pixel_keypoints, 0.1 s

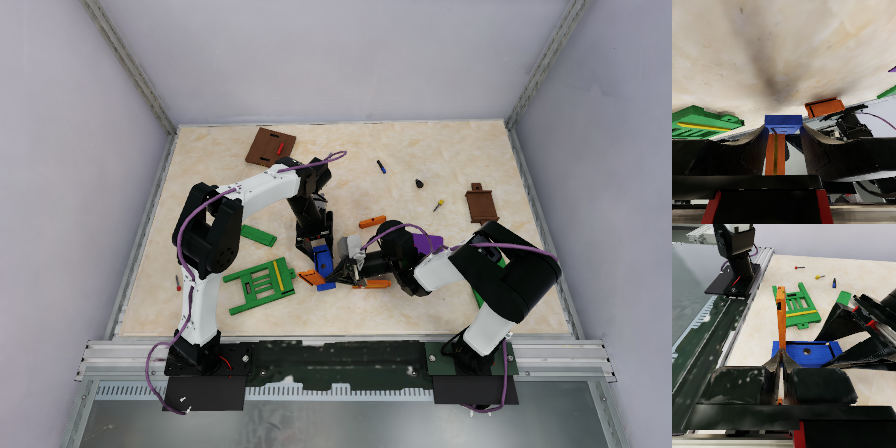R -17 133 825, -97 22 13, -12 -86 50, 0. L -35 79 880, 31 71 64, 95 -24 -19, 46. Camera 862, -3 -48 -88

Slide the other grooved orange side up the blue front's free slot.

R541566500494587500493576500 L470496500497542501477548499
